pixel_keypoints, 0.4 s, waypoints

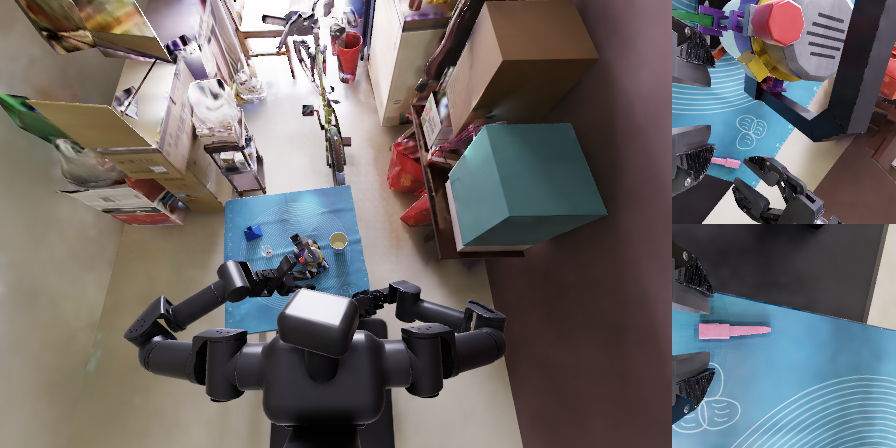R 90 371 1252, -46 43 78, -28 -90 33, 35. L -108 237 1143, 63 13 76, 55 62 -56, 34. Camera 1341, -1 -35 -94

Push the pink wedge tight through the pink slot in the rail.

R532617515520637512515615516 L451588500477596498469578504
